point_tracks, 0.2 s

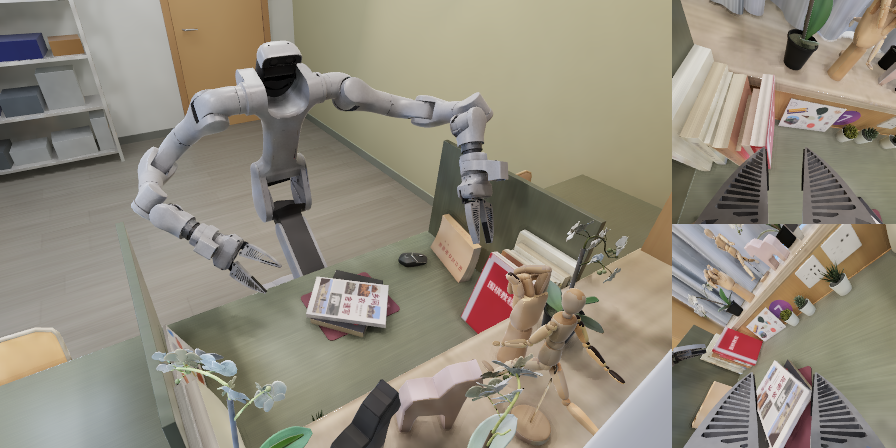R -184 147 1122, 86 51 -3, -50 86 7, 73. L 408 39 1127, 8 99 -11, -83 1 -55, 46. Base. Camera 948, 0 -83 -56
0: (232.6, 255.1, 1.126)
1: (277.9, 262.8, 1.119)
2: (261.3, 291.3, 1.125)
10: (477.5, 195.7, 1.140)
11: (474.8, 238.4, 1.109)
12: (489.8, 237.8, 1.145)
base: (0.000, 0.000, 0.000)

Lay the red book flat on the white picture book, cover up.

0: (232.6, 255.2, 1.125)
1: (277.9, 262.5, 1.119)
2: (261.2, 291.6, 1.125)
10: (484.7, 196.9, 1.129)
11: (482.7, 240.1, 1.099)
12: (497.9, 239.0, 1.134)
